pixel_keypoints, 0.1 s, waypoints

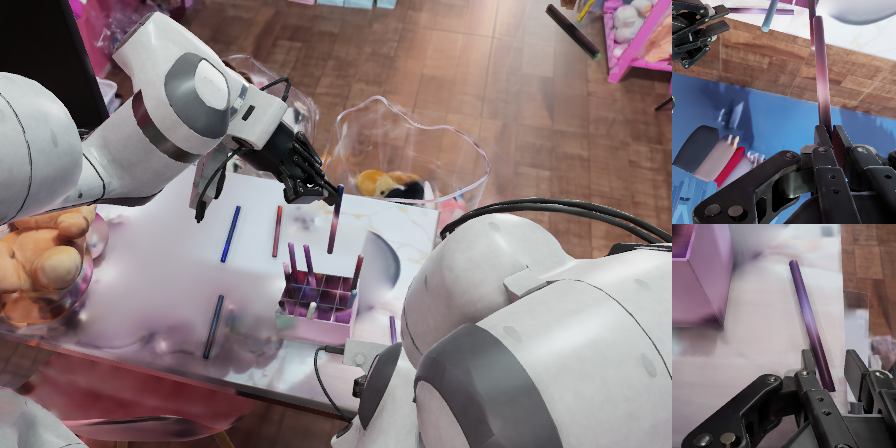R 102 248 995, 13 -10 99, 98 14 -11, 28. L -8 -42 884, 64 50 58, -2 -75 66, 9. Camera 969, 0 -62 -79

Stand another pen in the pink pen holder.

R560769502549722502575728502 L437387498494450495495465501
